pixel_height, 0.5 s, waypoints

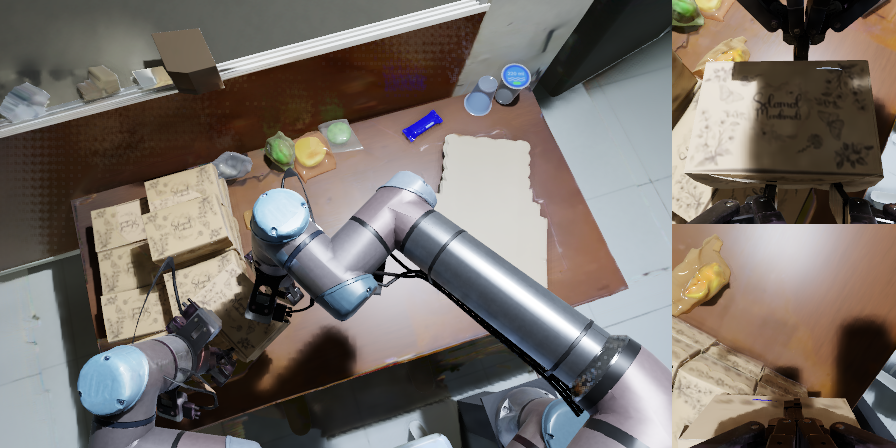R -119 917 156, -15 97 -16, 72 0 -70, 0. L -211 920 60, 20 96 21, 72 0 -70, 45. Camera 1146, 0 95 30, 100 0 0

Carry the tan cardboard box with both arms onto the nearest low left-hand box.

R256299233501508501500 L200350227500508500500
